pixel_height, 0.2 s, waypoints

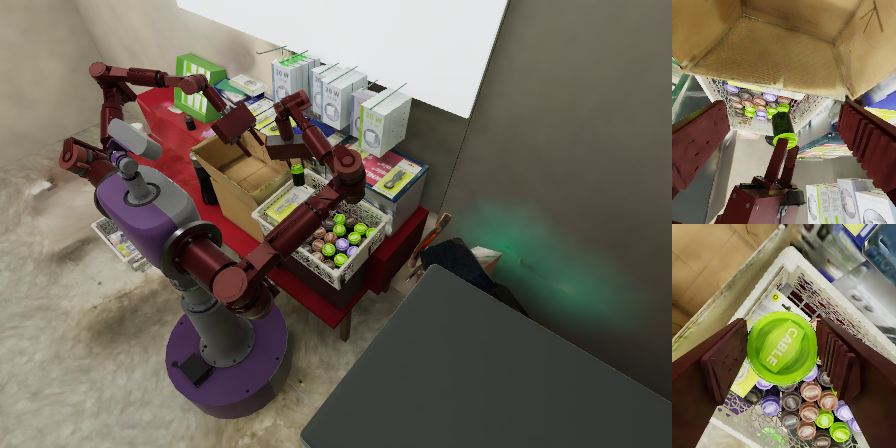R -146 862 1033, 8 95 29, 100 -8 0, 43. L -316 845 1114, 57 76 -30, 47 0 88, 72. Camera 1137, 0 76 65, 100 0 0

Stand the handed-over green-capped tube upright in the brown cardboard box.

R290162282499477505489 L255148292500500500498
